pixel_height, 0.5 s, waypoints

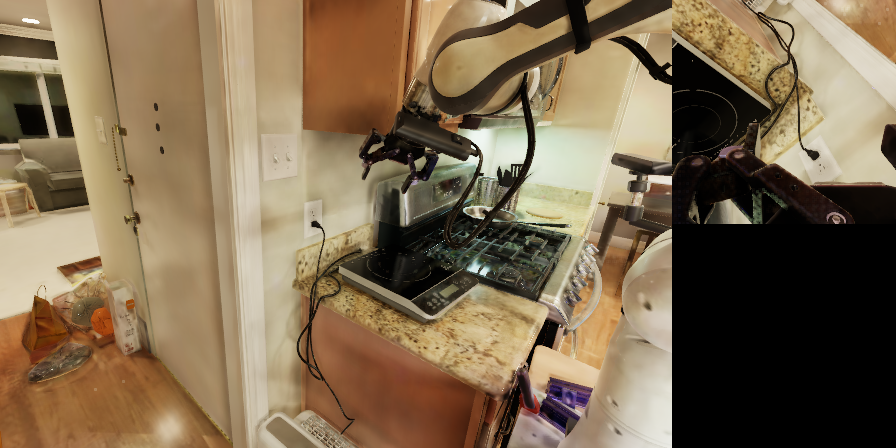R 102 148 681, -31 88 35, -95 -31 -7, 88. Camera 533, 1 33 94, 100 -3 0

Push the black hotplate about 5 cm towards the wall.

R385210319460542530501
